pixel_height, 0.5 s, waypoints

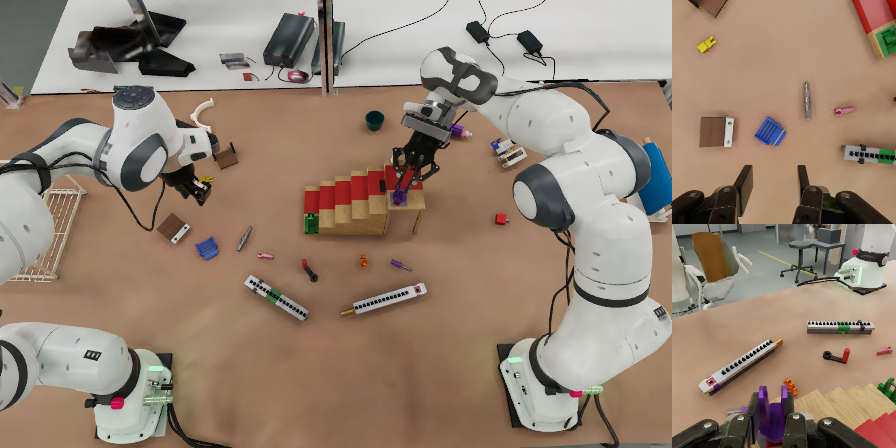R 168 988 598, -43 51 -74, -87 -1 49, 23. L -355 919 530, 0 100 0, 90 0 -43, 41. Camera 1206, -1 90 44, 100 1 0

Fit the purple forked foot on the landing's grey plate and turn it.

R403189206500500500477 L194197287500500500501
